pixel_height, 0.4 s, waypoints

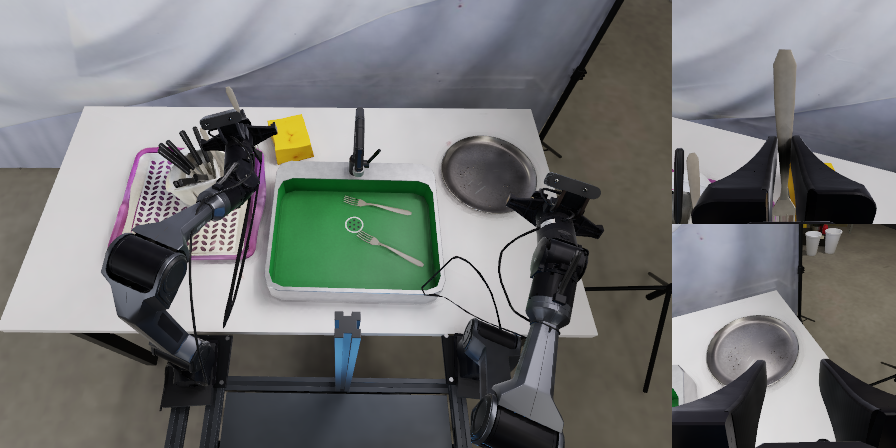R 417 686 419, 37 50 78, 91 -1 -42, 39. L -219 708 649, -14 20 97, 98 -13 17, 10. Camera 974, 0 88 47, 100 0 0

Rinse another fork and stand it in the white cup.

R552199287500500500501 L208115270501455505490
